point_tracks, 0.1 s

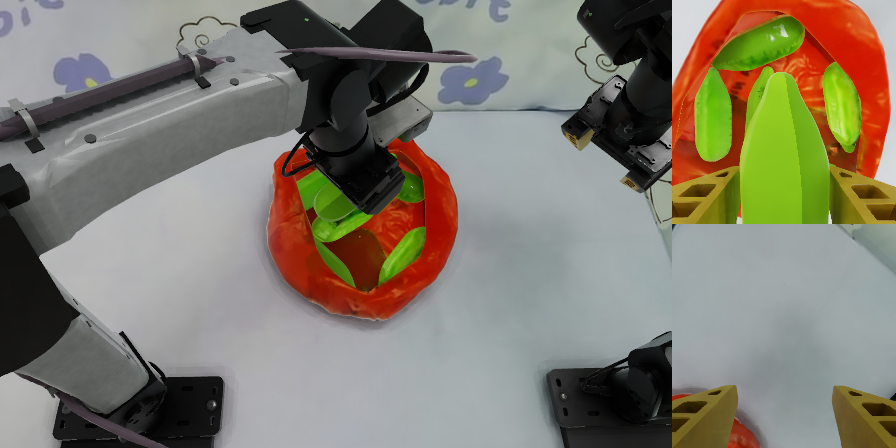R 325 -80 559, 20 30 93, 62 69 -36, 55. L 30 -53 566, 21 28 94, 67 66 -34, 47. Camera 644, 3 -46 -89
0: (649.6, 103.3, 0.447)
1: (581.3, 137.7, 0.573)
2: (633.6, 178.2, 0.546)
10: (341.6, 135.5, 0.453)
11: (380.1, 198.3, 0.554)
12: (342.3, 163.9, 0.577)

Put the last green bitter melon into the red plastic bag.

0: (649.5, 103.3, 0.448)
1: (581.6, 138.0, 0.573)
2: (633.4, 177.9, 0.546)
10: (378.6, 139.4, 0.463)
11: (408.0, 195.9, 0.566)
12: (374.9, 168.1, 0.585)
